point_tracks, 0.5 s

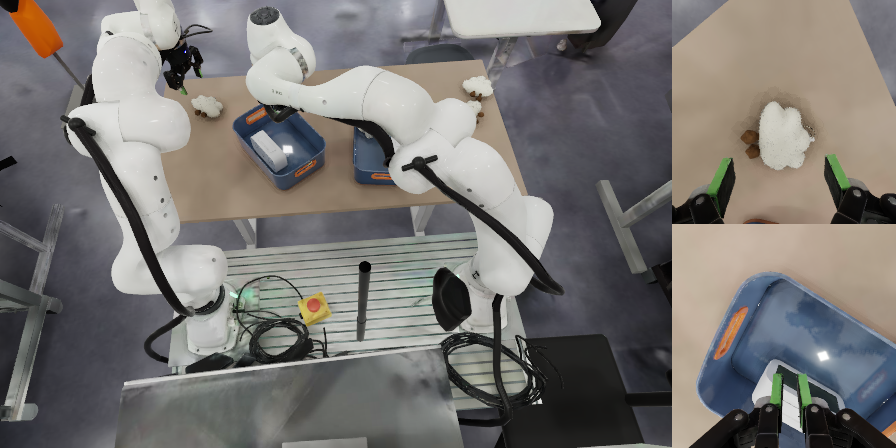R -193 -347 1173, -10 35 93, 93 36 -4, 11. L -481 -464 1274, 1 44 90, 46 -80 38, 76. Camera 1047, -2 -43 -90
0: (271.2, 84.5, 1.061)
1: (268.8, 109.6, 1.174)
2: (278.2, 113.2, 1.173)
10: (178.4, 55.3, 1.166)
11: (200.9, 75.9, 1.292)
12: (183.4, 94.9, 1.256)

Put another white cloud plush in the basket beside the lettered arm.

0: (323.7, 78.0, 1.074)
1: (307.2, 101.1, 1.187)
2: (336.8, 110.6, 1.182)
10: (188.0, 78.1, 1.250)
11: (208.1, 95.3, 1.376)
12: (192.1, 113.9, 1.339)
